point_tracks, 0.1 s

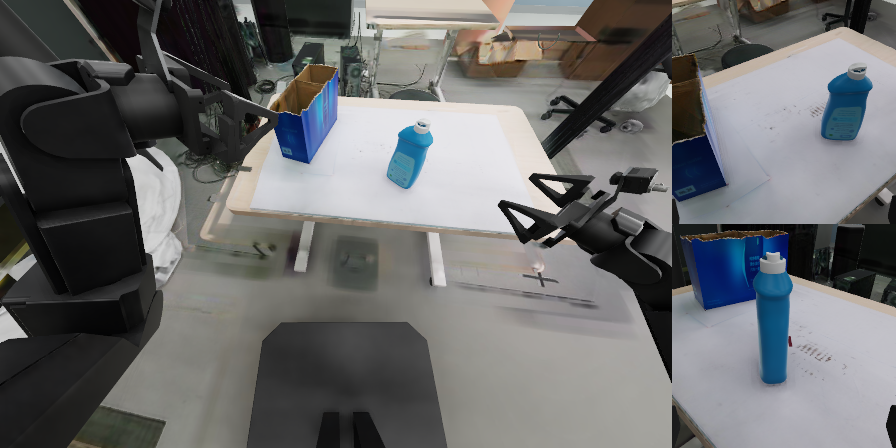R 343 -59 393, -59 -62 52, 80 -53 27, 99. L -121 -160 283, 60 -42 68, 76 57 -32, 100. Base. Camera 485, -1 -50 -87
0: (602.9, 234.1, 0.330)
1: (503.2, 208.6, 0.376)
2: (539.7, 176.8, 0.409)
10: (131.5, 109.1, 0.202)
11: (274.5, 122.7, 0.264)
12: (218.6, 87.3, 0.302)
base: (0.000, 0.000, 0.000)

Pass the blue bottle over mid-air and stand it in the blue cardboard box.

0: (580.8, 228.2, 0.350)
1: (489.0, 204.7, 0.394)
2: (524.3, 174.3, 0.428)
10: (132.7, 88.8, 0.201)
11: (275.2, 118.5, 0.270)
12: (221.5, 78.1, 0.304)
base: (0.000, 0.000, 0.001)
